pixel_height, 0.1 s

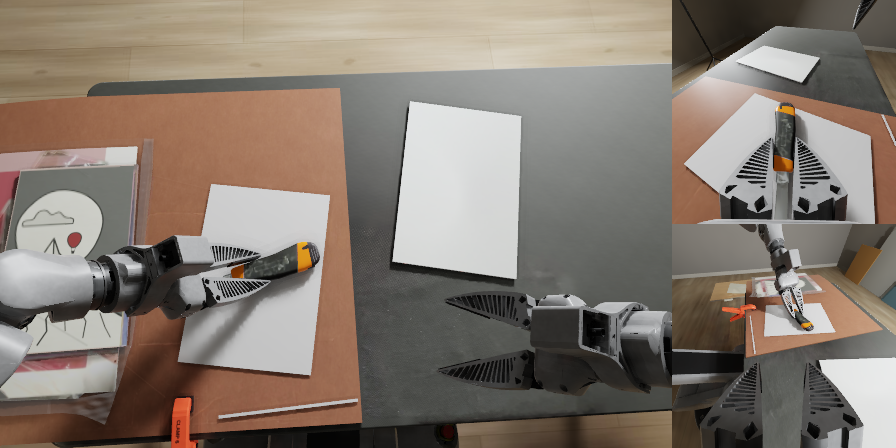R 161 642 61, -66 74 12, 17 0 99, 78. L -113 762 173, 63 74 24, 35 0 -94, 37. Base. Camera 785, 2 95 31, 100 -2 0

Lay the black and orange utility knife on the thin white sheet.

R454337142500500500502 L255271023500500500538 B500500500
